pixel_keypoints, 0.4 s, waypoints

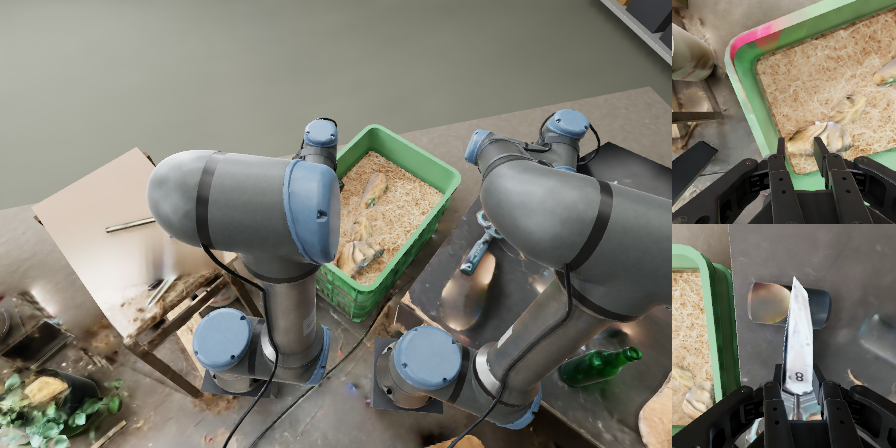R 489 -55 1069, -2 51 86, 79 53 -30, 31. L -41 -45 1108, -3 51 86, 84 -46 30, 32. Camera 973, 2 -51 -86

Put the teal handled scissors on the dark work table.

R731484477703515475710521483 L512477607514499599505514596
